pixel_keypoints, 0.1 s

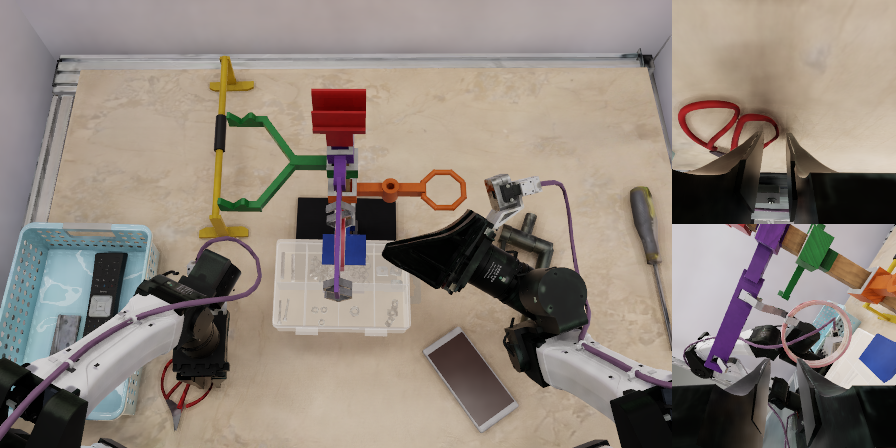R 77 30 779, -86 -50 -3, 3 -11 99, 26. L -195 234 959, 0 41 91, 100 -1 1, 19. Camera 983, -2 -40 -92

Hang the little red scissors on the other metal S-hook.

R643607500562540497560532503 L359699502387722502365723502
